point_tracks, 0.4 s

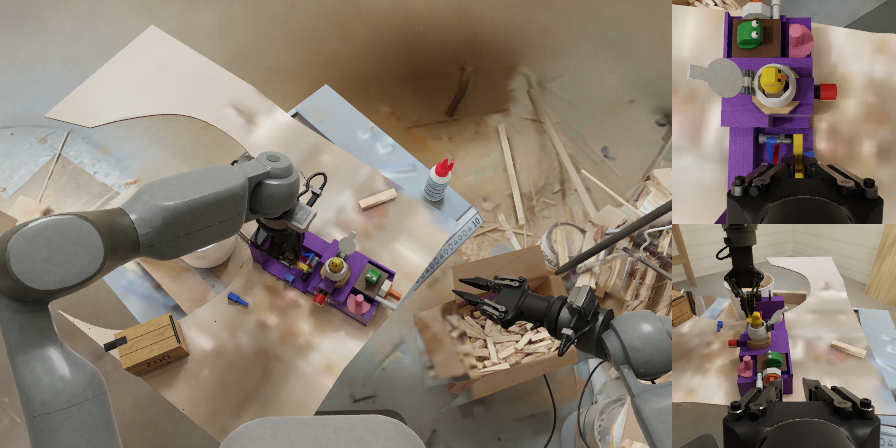R 227 115 981, -70 -18 69, 55 -74 38, 25. L -83 78 1106, 12 50 86, -51 77 -38, 10. Camera 1113, 1 -44 -90
0: (523.4, 305.6, 0.898)
1: (455.3, 296.9, 0.972)
2: (466.8, 277.4, 0.989)
10: (284.1, 234.0, 1.003)
11: (291.8, 268.1, 1.100)
12: (299.6, 256.5, 1.112)

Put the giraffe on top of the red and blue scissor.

0: (523.4, 305.5, 0.898)
1: (455.3, 296.7, 0.972)
2: (466.8, 277.3, 0.989)
10: (282.7, 233.3, 1.003)
11: (293.0, 265.3, 1.102)
12: (298.4, 257.5, 1.110)
